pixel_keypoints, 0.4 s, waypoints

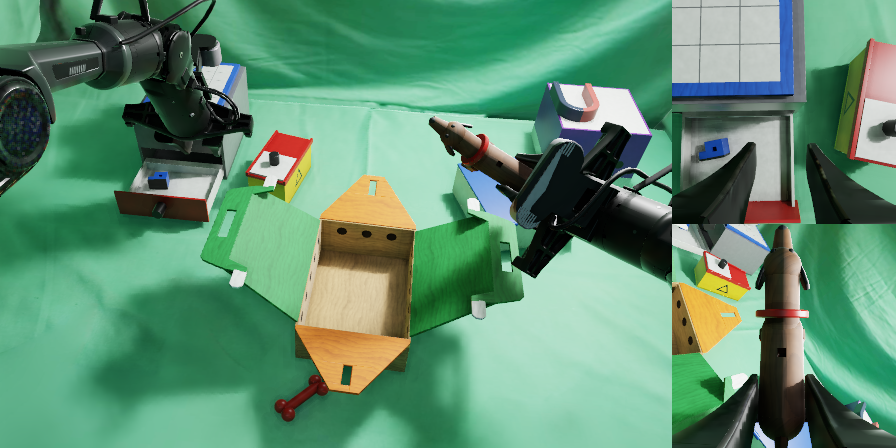R 192 -48 618, -45 -37 81, 53 -84 -10, 30. L -182 -109 801, 2 33 94, 99 10 -6, 35. Camera 575, 4 -72 -69

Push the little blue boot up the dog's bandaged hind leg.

R778495500678444497688420502 L288320503333400502289402492
